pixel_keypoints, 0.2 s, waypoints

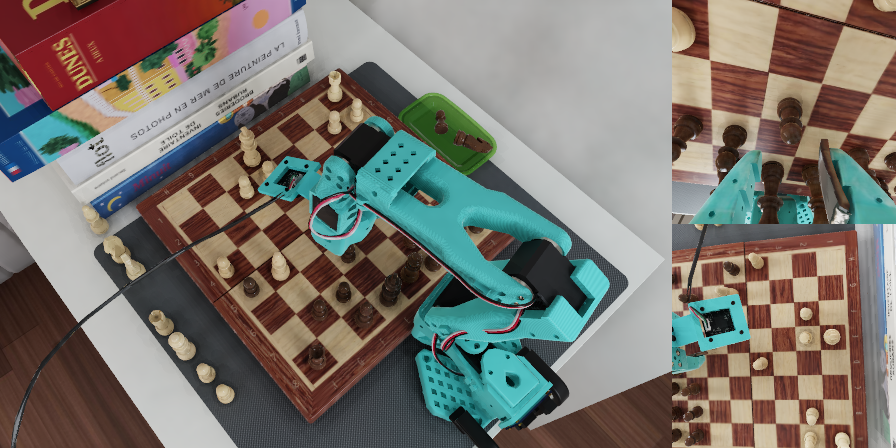R 16 7 539, -5 41 91, 57 -74 36, 18. Camera 559, 1 -45 -89

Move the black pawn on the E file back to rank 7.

R531425519506542514531493516
